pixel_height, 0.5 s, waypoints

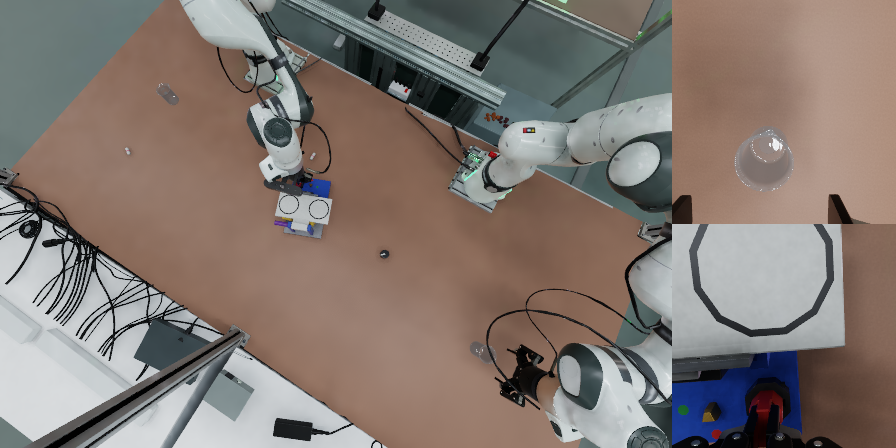R -153 890 341, -3 100 2, -97 -3 25, 9. L 504 820 -276, 0 100 0, -52 0 -86, 89. Camera 971, 0 98 19, 100 1 0

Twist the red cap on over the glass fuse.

R297180084500500499513 L503365151500500500501
